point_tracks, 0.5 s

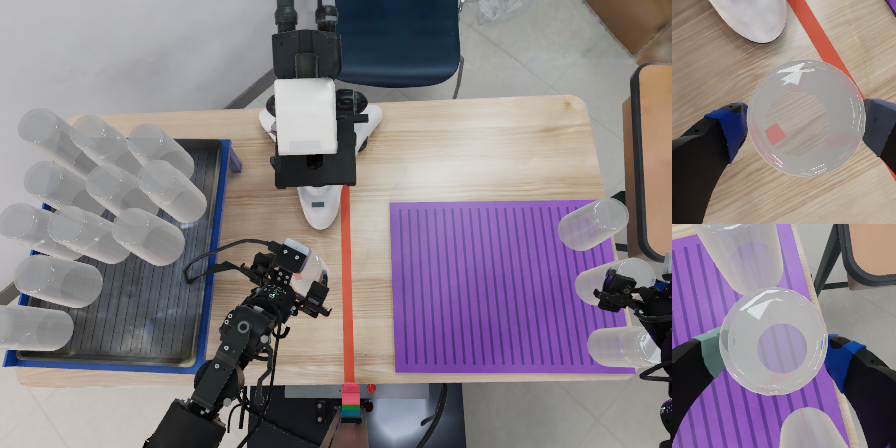R 494 90 722, 20 -40 89, 97 23 -11, 60. L -55 74 777, 35 -39 85, 89 43 -17, 66. Camera 868, -5 -29 -96
0: (666.2, 321.5, 0.615)
1: (606.7, 272.2, 0.726)
2: (656.4, 283.8, 0.717)
10: (273.9, 301.0, 0.675)
11: (326.6, 275.7, 0.769)
12: (284.7, 254.2, 0.784)

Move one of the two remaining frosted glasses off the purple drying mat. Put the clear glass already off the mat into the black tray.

0: (614.2, 308.5, 0.598)
1: (553.1, 265.6, 0.709)
2: (593.8, 265.2, 0.706)
10: (240.4, 298.9, 0.610)
11: (298.4, 270.1, 0.707)
12: (261.6, 250.7, 0.718)
